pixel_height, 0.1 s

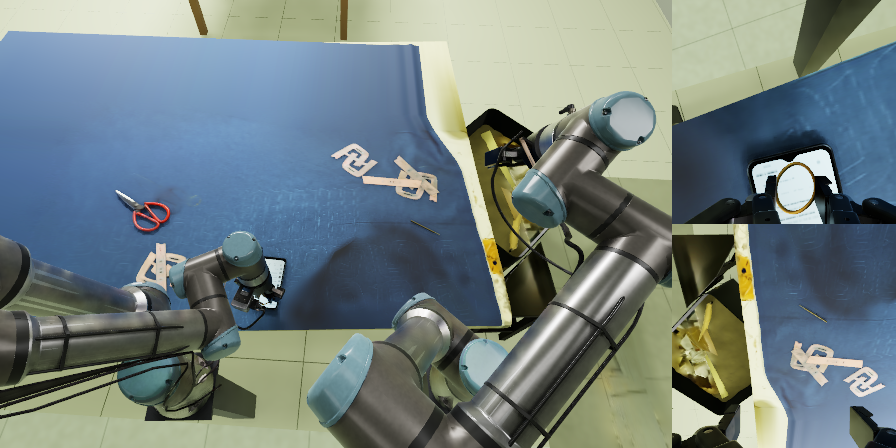R 365 640 499, -2 89 46, -100 -2 -1, 88. L -200 1034 344, 0 100 -1, -94 0 34, 35. Camera 1059, 0 87 49, 100 0 0

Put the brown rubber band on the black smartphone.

L265297022500500500513
